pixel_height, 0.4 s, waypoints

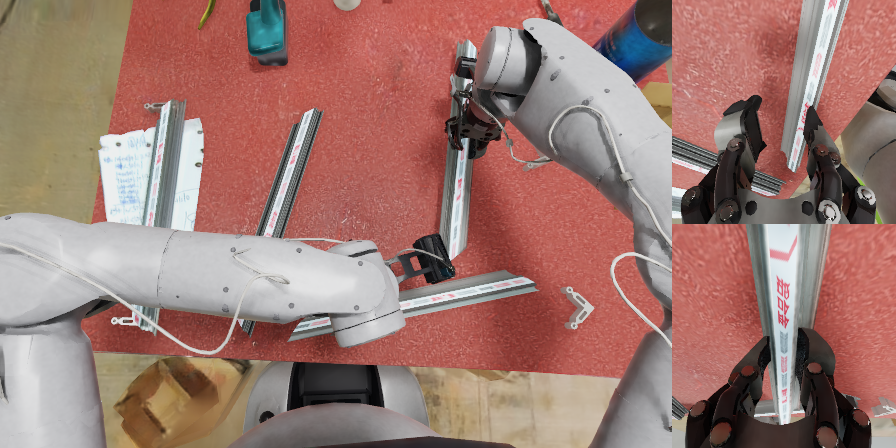R 243 690 314, 0 100 -1, 99 0 -16, 25. L 75 667 38, 21 98 7, 33 0 -94, 39. Camera 753, 0 97 22, 100 0 0

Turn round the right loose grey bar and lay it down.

R470145089501475500486 L352268080497473505513
